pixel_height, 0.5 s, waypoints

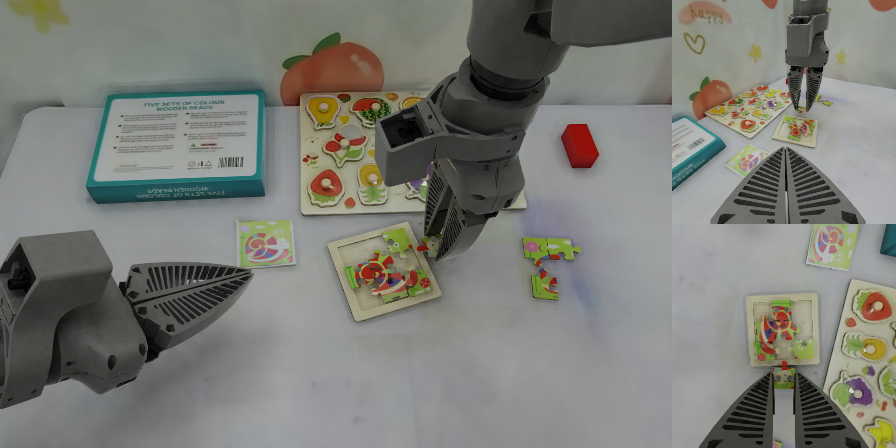R 134 544 330, -2 100 -3, -27 2 96, 26. L -81 485 244, 72 48 51, 58 0 -82, 0. Camera 584, 2 84 54, 100 -3 0

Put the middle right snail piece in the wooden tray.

R412250033498494501498 L238282099500500500500
